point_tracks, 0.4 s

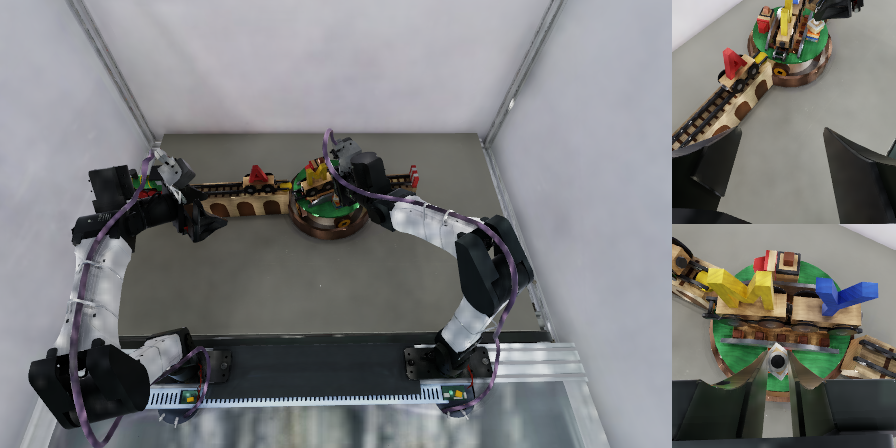R 11 -96 948, -45 -38 81, 86 -44 27, 18. L -273 -36 792, 73 -29 62, 63 65 -43, 84. Camera 902, 2 -54 -84
0: (363.5, 202.7, 0.851)
1: (333.9, 190.4, 0.943)
2: (346.3, 184.4, 0.953)
10: (154.7, 223.2, 0.717)
11: (223.2, 222.7, 0.769)
12: (200.5, 193.0, 0.814)

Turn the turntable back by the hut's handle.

0: (355.4, 204.1, 0.851)
1: (329.4, 190.2, 0.945)
2: (337.6, 186.6, 0.952)
10: (154.7, 223.2, 0.717)
11: (223.3, 222.8, 0.769)
12: (200.5, 192.9, 0.814)
